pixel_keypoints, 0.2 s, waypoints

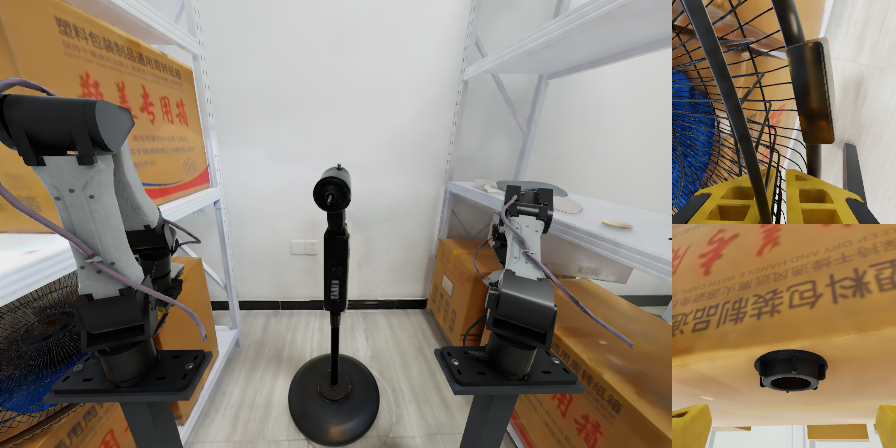R 647 235 831, 49 87 9, 33 -28 90, 80. L -454 216 619, -32 81 48, 93 18 31, 4. Camera 1127, 2 -95 -32

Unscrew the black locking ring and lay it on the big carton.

R673558500 L324579504329630500322630504
